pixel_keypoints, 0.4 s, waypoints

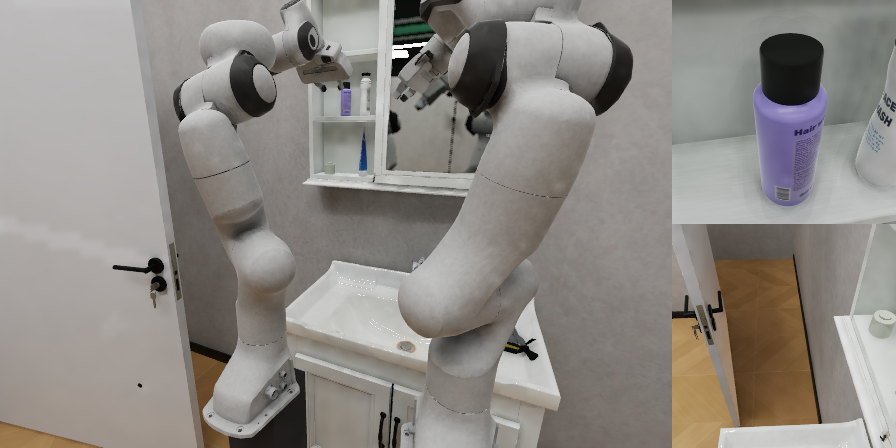R 188 -370 898, -63 60 49, 45 -24 86, 66. L -15 -482 1097, 41 50 76, 83 16 -54, 61. Camera 567, 0 -96 -26

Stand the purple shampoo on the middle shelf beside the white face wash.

R597257500560307504568313496 L480252489506297488485300493
